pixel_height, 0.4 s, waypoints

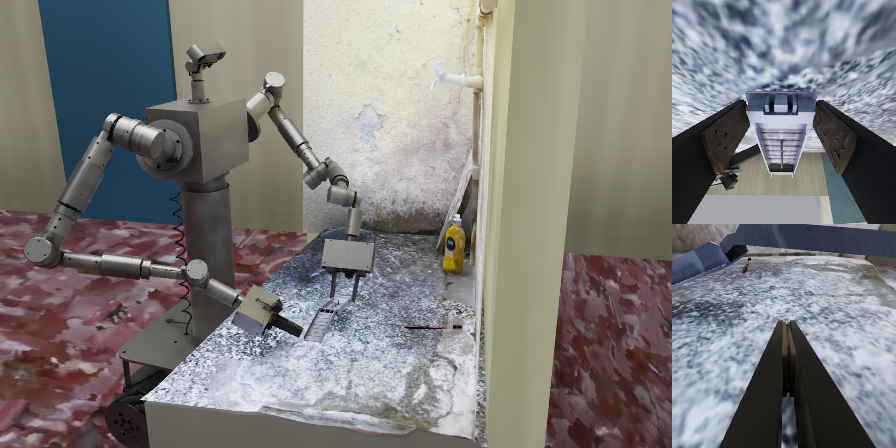R -103 820 1427, 89 43 -14, -16 1 -99, 0. L 21 811 1611, -15 81 -56, 97 0 -25, 55. Camera 859, 0 34 94, 100 0 0

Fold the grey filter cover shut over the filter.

R301331040500500500500 L343296048500500500489
